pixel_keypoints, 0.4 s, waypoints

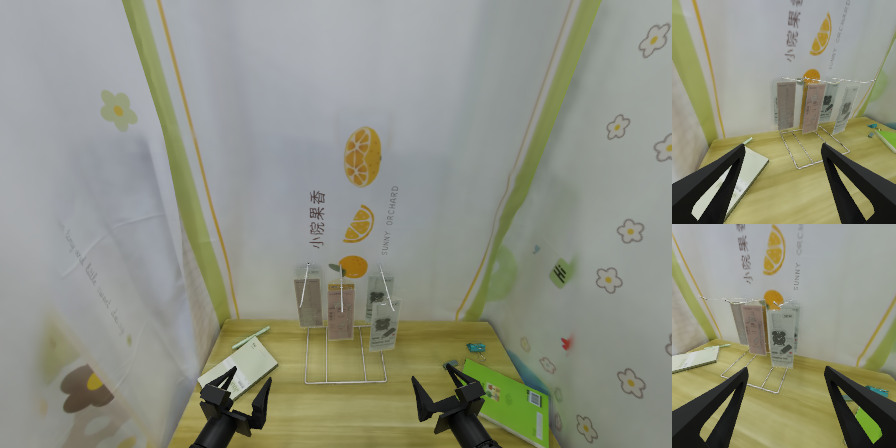R 220 344 618, -31 -48 82, 95 -16 27, 89. L -192 344 611, 30 -48 82, 95 15 -26, 89. Base. Head 0 31. Camera 850, 0 -86 -51

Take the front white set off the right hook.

R634814500 L380819500437740500394718500 B520500499
